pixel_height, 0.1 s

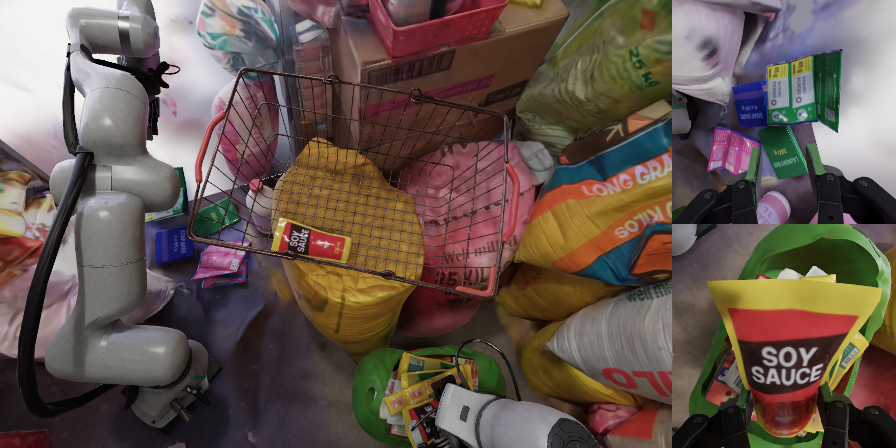R 206 804 -20, -15 98 10, -39 -16 91, 55. L -533 870 693, -14 82 -56, -9 55 83, 43. Camera 1122, 0 91 42, 100 0 0

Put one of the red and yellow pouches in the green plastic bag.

R444412289503500496461 L151134252500500500499
